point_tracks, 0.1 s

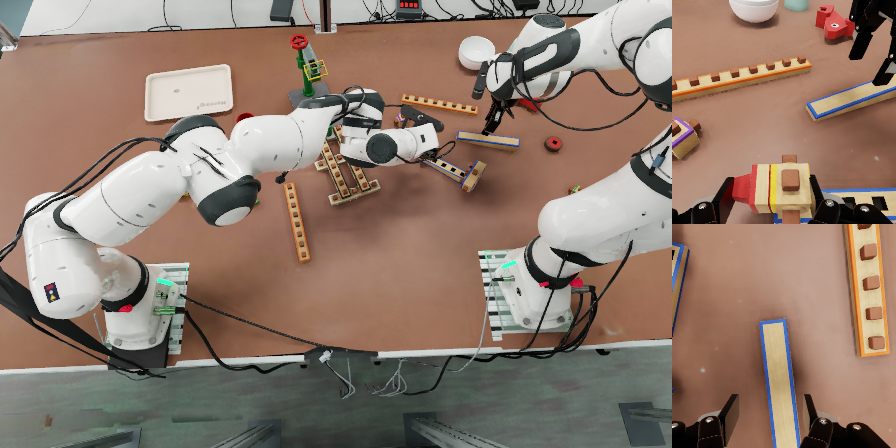R 466 -302 1154, -4 43 90, 37 -83 41, 58. L 268 -248 1147, 49 -22 84, 80 50 -33, 64. Camera 1030, -1 -39 -92
0: (504.8, 97.1, 1.046)
1: (484.9, 135.1, 1.138)
2: (490.1, 116.8, 1.170)
10: (411.1, 144.9, 1.045)
11: (435.8, 149.0, 1.133)
12: (411.7, 137.2, 1.160)

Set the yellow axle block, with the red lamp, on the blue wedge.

0: (507.8, 99.2, 1.045)
1: (490.0, 136.9, 1.139)
2: (492.8, 117.3, 1.169)
10: (410.7, 144.8, 1.044)
11: (429.5, 146.2, 1.138)
12: (417.0, 140.1, 1.153)
